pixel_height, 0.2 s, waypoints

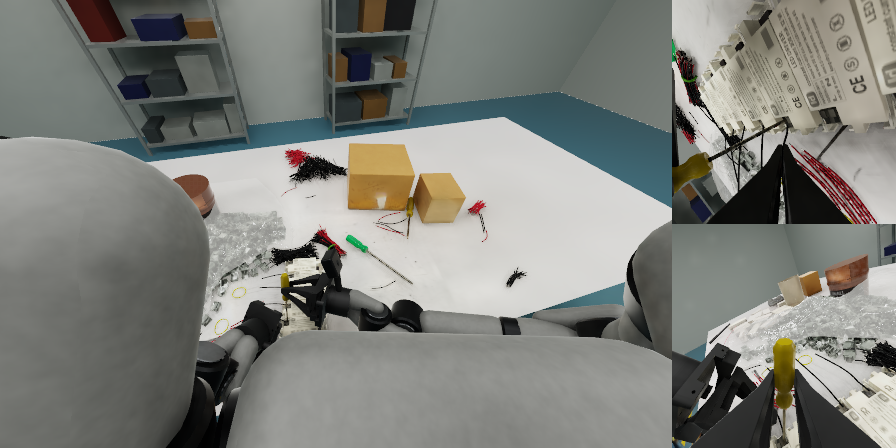R -98 464 247, -97 2 24, 23 37 90, 17. L -131 529 206, 16 79 59, -37 61 -70, 1. Base. Camera 573, 1 73 69, 100 -1 0

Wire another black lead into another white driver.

R288289109500500500483 L276322042499499501499 B500500500
